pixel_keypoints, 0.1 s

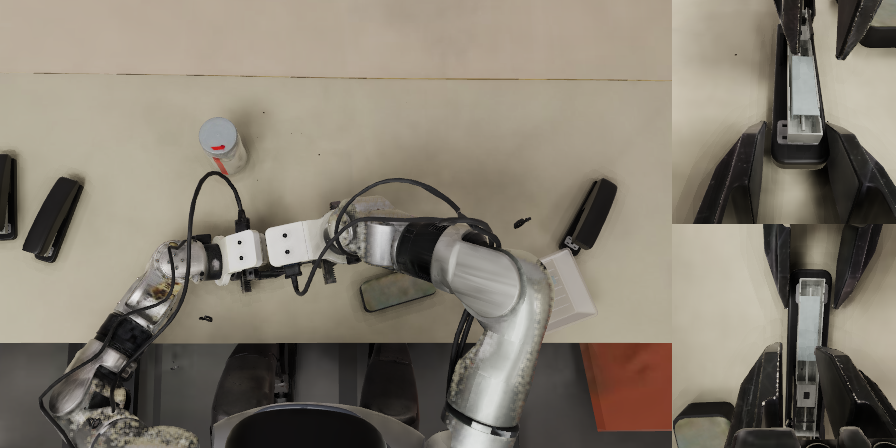R -23 41 815, -33 24 91, -18 -97 19, 18. L -63 45 849, 88 -6 47, 15 98 -16, 29. Camera 855, 3 -16 -99

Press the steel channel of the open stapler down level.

R513507470482558473477512473 L375558500458557503455537497
